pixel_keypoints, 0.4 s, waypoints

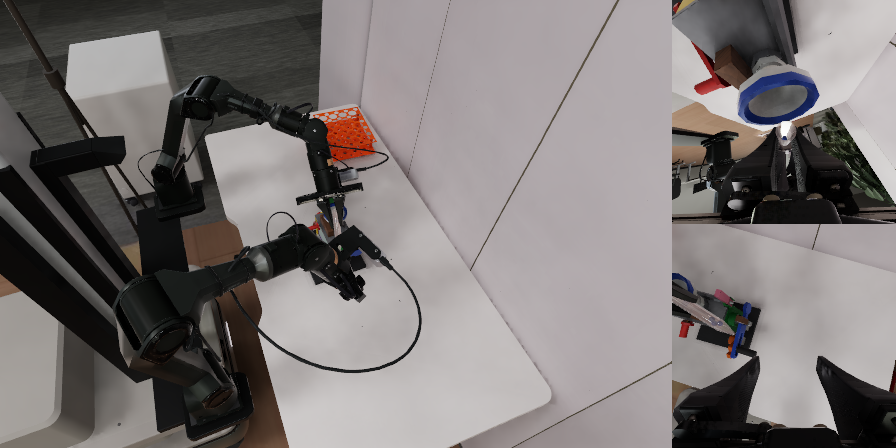R 23 117 880, 34 36 87, 62 61 -49, 72. L 1 -5 994, 23 96 18, 97 -21 -15, 16. Camera 959, 0 -63 -78

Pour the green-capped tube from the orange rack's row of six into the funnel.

R491557500497558502525604498 L489424520504493499497496496
